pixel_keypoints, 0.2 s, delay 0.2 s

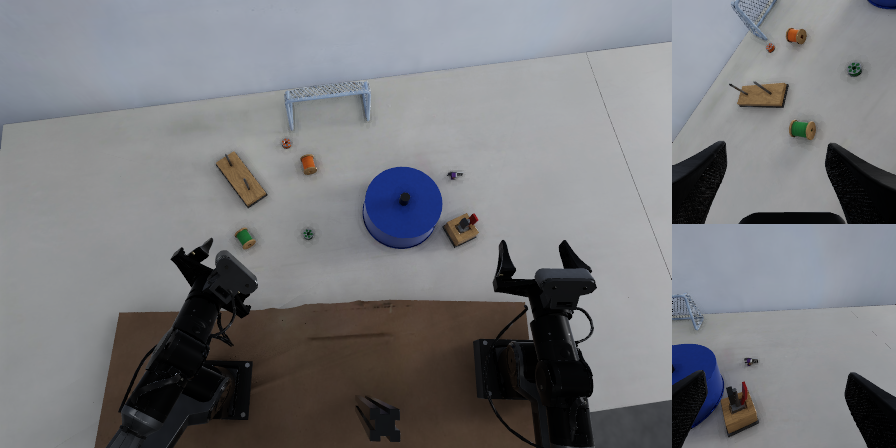R 349 44 805, 1 -82 57, 100 1 0, 100. L -206 65 842, 6 -53 84, 63 68 38, 76. Camera 991, -1 -33 -95

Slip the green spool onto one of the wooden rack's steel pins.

L378600513402571519382515517
